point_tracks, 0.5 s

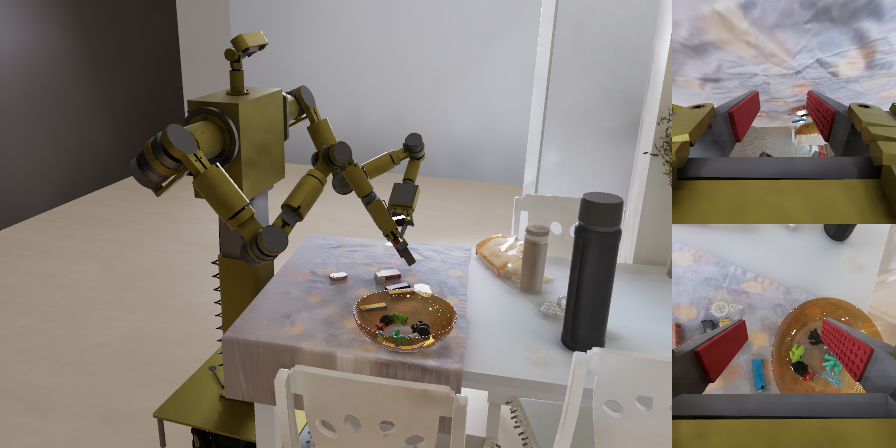R 197 96 1779, 53 81 25, 14 20 -97, 77. L 200 34 2260, -29 84 -45, 92 12 -37, 52. Camera 871, 0 -94 -34
0: (385.4, 223.6, 1.750)
1: (403.7, 254.6, 1.826)
2: (412.5, 263.5, 1.732)
10: (401.9, 205.1, 2.314)
11: (403.2, 235.0, 2.247)
12: (383.6, 232.4, 2.273)

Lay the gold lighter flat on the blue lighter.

0: (389.6, 234.2, 1.791)
1: (409.0, 263.4, 1.867)
2: (417.6, 272.3, 1.772)
10: (401.9, 205.1, 2.314)
11: (403.3, 235.0, 2.246)
12: (383.6, 232.3, 2.273)
